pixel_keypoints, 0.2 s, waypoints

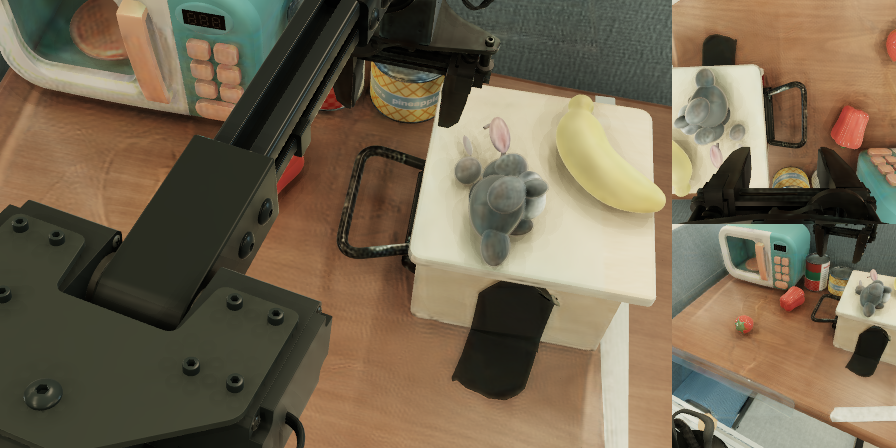R 39 -79 533, 0 53 85, -97 -21 13, 54. Camera 579, 0 -54 -84

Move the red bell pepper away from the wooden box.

R487105593545319571433265581
